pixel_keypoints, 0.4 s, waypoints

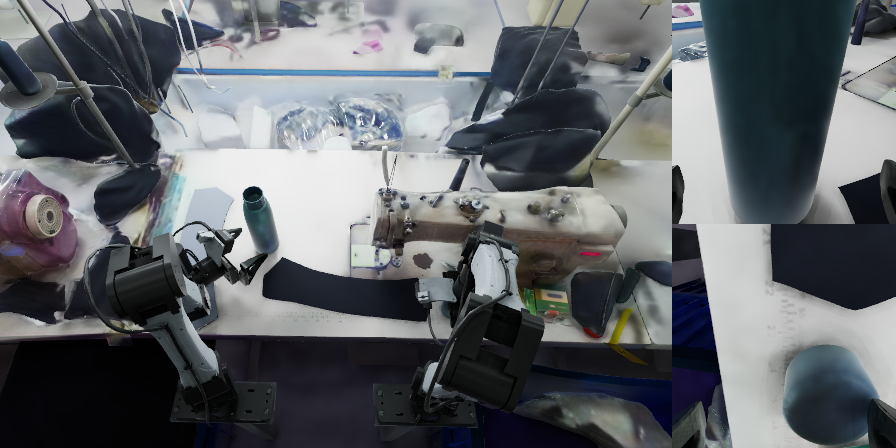R 264 193 897, -3 60 80, 2 -80 60, 79. L -208 49 968, 71 -50 49, 70 57 -43, 98. Camera 915, 0 -53 -85

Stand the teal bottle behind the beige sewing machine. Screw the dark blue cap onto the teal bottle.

R636585492623656496616587498 L374571500432551500402507498
